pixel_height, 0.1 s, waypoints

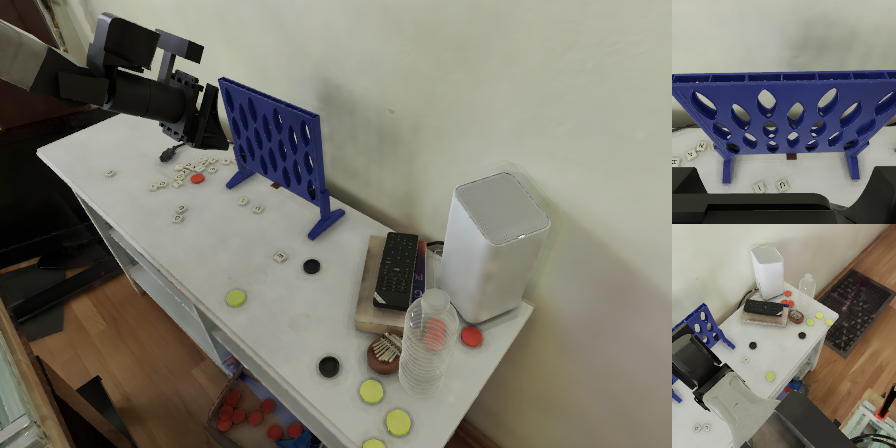R -232 383 621, 55 58 60, 74 -1 -68, 48. Camera 585, -3 69 72, 100 5 0

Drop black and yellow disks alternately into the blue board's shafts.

R219163184484497511501
